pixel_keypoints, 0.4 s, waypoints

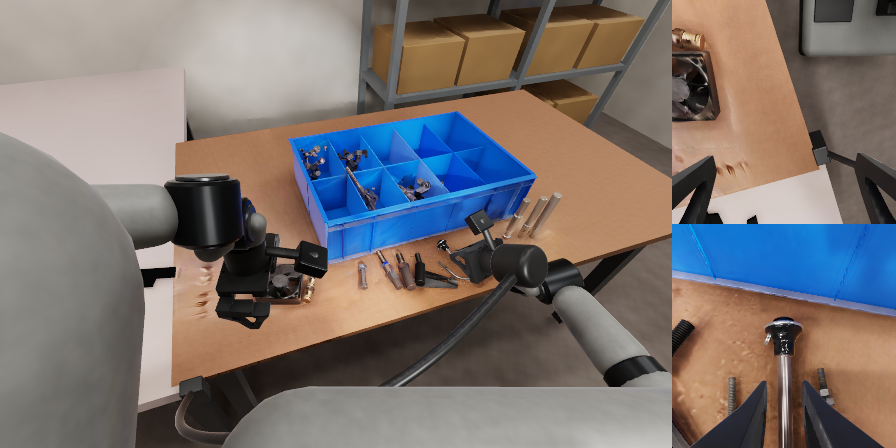R 287 74 783, -40 -3 92, 86 -36 36, 22. L -121 114 516, 0 72 70, 1 70 -72, 89. Base. Camera 634, 1 -70 -72

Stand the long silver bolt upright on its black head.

R663561511612556507627544511 L408531500417659496428565503 B500500500
